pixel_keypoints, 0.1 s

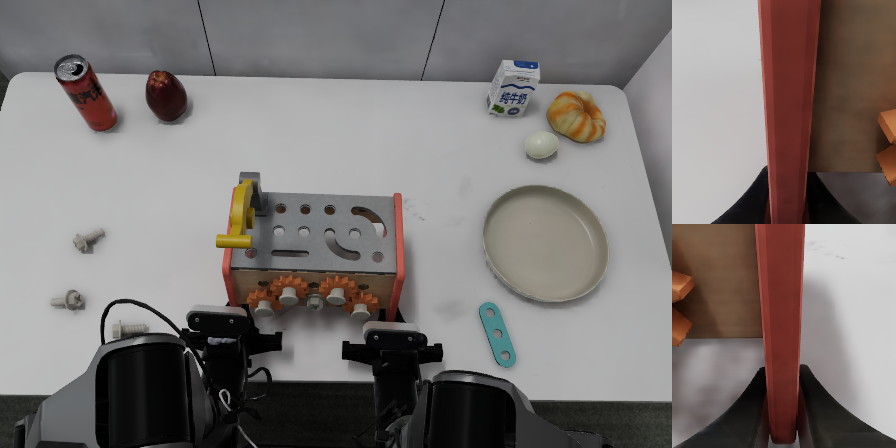R 82 138 843, 1 -64 76, 100 3 1, 10. L -149 123 840, 2 -60 80, 100 4 1, 11. Camera 851, 3 -41 -91

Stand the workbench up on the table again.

R555723513543625511559626511 L392708515414619516398618516
